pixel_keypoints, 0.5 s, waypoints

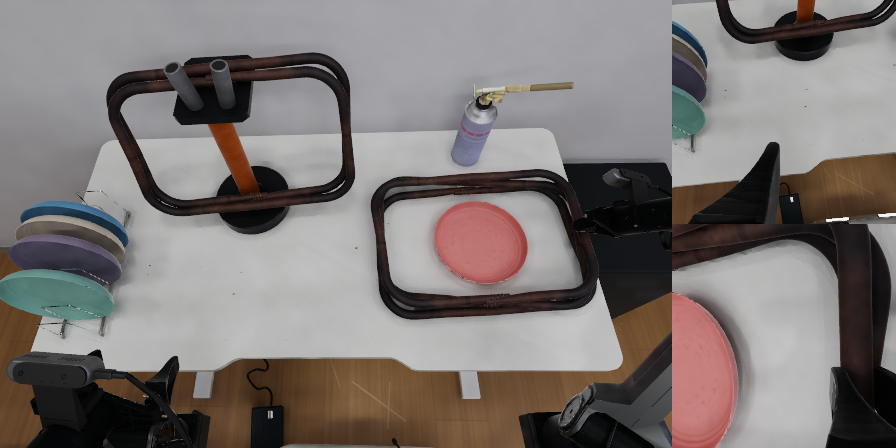R 529 3 860, -33 14 93, 94 16 31, 18. L -264 182 525, 10 -36 93, 99 4 -9, 100. Camera 844, -5 -46 -88

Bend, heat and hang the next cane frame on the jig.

R858455218775466264783469260 L232827500
